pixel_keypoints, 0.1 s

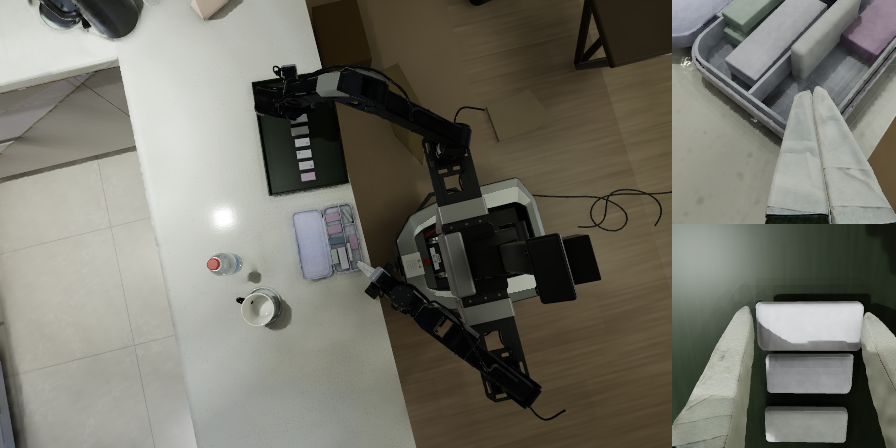R -122 -354 1239, -6 -28 96, 99 -16 2, 51. L 78 125 1207, -71 -53 45, 63 -78 7, 0. Camera 1234, 0 -9 -100

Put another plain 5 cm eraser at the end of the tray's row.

R458327509450330509470324508 L559602504530561506526569506
